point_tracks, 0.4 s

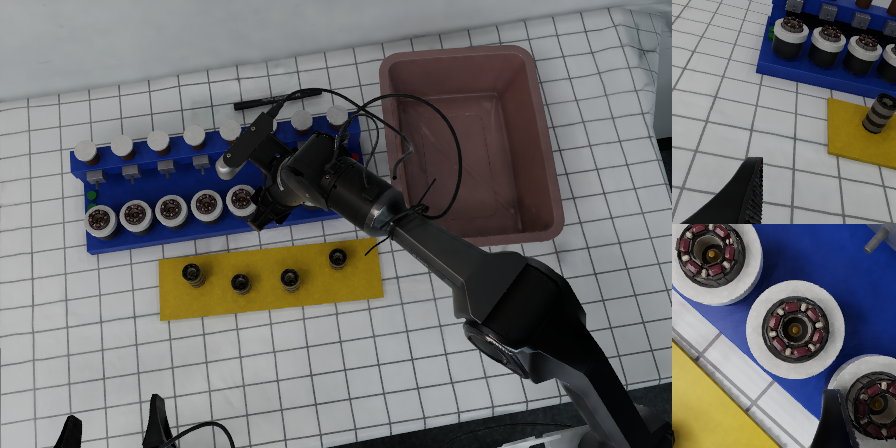R -81 -47 931, -28 7 96, 61 -75 23, 41. L -257 224 778, -12 -77 63, 96 -26 -14, 100. Camera 953, 0 -30 -95
0: (297.4, 179.0, 0.816)
1: (263.9, 206.7, 0.924)
2: (291.7, 174.1, 0.938)
10: (104.4, 525.5, 0.702)
11: (162.2, 405.6, 0.769)
12: (68.2, 428.2, 0.786)

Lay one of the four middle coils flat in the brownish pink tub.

0: (297.7, 179.3, 0.818)
1: (264.6, 206.3, 0.926)
2: (291.7, 174.4, 0.940)
